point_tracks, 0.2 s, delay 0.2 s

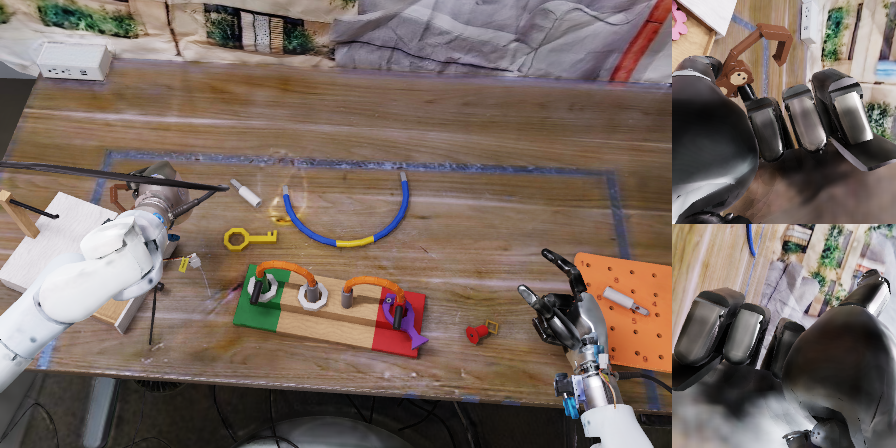R 307 86 1042, -75 -64 13, -52 46 -72, 94, tips -13 -112 245, -14 -225 244, 9 -146 145, 33 -145 138, 48 -147 128. L -315 -13 1069, -70 10 70, 40 -77 50, 21, tips -35 154 230, -35 184 230, -13 155 133, 7 158 128, 24 168 121. Camera 1105, 0 -52 -86
0: (591.3, 328.5, 1.027)
1: (540.7, 260.2, 1.084)
2: (518.8, 297.6, 1.001)
3: (-0.013, -0.112, 0.245)
4: (-0.014, -0.225, 0.244)
5: (0.009, -0.146, 0.145)
6: (0.033, -0.145, 0.138)
7: (0.048, -0.147, 0.128)
10: (181.4, 207.6, 0.984)
11: (148.4, 206.6, 1.079)
12: (134.6, 225.8, 1.058)
13: (-0.035, 0.154, 0.230)
14: (-0.035, 0.184, 0.230)
15: (-0.013, 0.155, 0.133)
16: (0.007, 0.158, 0.128)
17: (0.024, 0.168, 0.121)

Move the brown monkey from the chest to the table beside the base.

0: (591.3, 328.6, 1.027)
1: (540.7, 260.2, 1.084)
2: (518.9, 297.7, 1.001)
10: (207.1, 195.1, 0.971)
11: (178.7, 209.2, 1.070)
12: (172.4, 218.7, 1.060)
13: (-0.035, 0.153, 0.230)
14: (-0.035, 0.185, 0.230)
